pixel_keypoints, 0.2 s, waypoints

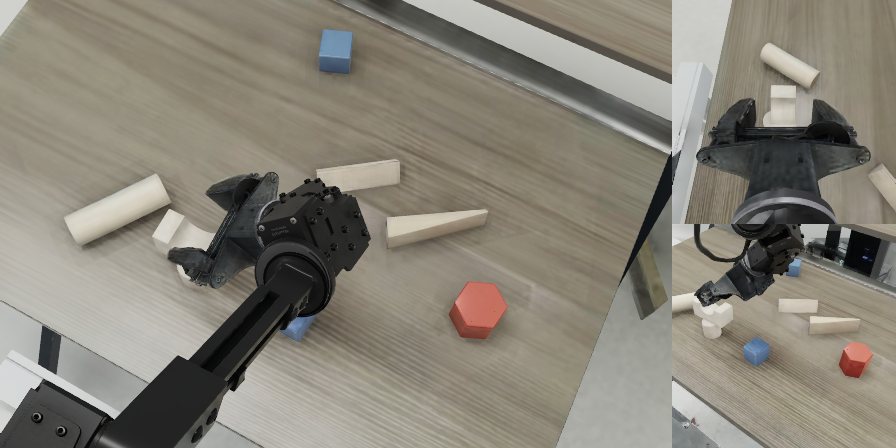R -102 3 719, -64 2 76, 43 -82 38, 51. Camera 761, 0 -37 -93

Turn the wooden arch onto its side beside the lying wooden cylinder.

R466510510351569508396452509
